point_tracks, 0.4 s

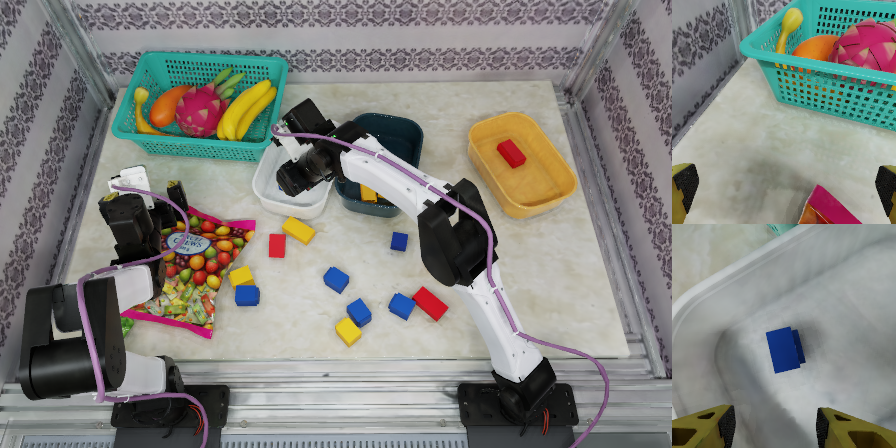R -80 -96 1046, -39 14 91, 73 -56 39, 40. L -370 -63 991, -26 -63 73, 96 -22 15, 93. Camera 953, -1 -49 -87
0: (317.8, 162.8, 0.937)
1: (285.6, 185.2, 1.034)
2: (307.9, 169.5, 1.058)
10: (144.2, 231.3, 0.903)
11: (174.7, 185.4, 0.999)
12: (115.3, 198.0, 0.983)

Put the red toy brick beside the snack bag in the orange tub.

0: (290.5, 201.2, 0.875)
1: (274.2, 213.9, 0.991)
2: (310.9, 210.4, 0.996)
10: (133.6, 237.9, 0.913)
11: (161.5, 193.7, 1.014)
12: (102.9, 209.0, 0.993)
